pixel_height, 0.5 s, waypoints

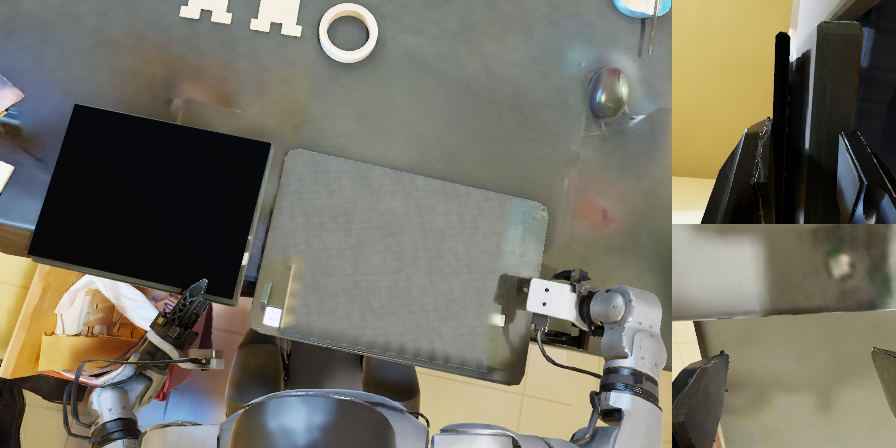R 377 851 -16, -14 99 2, 23 2 97, 79. L -166 830 14, 55 2 83, 10 99 -10, 28. Camera 868, 4 99 13, 100 -4 0

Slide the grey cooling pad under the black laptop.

R552307017500501501501 L183280110500498470472
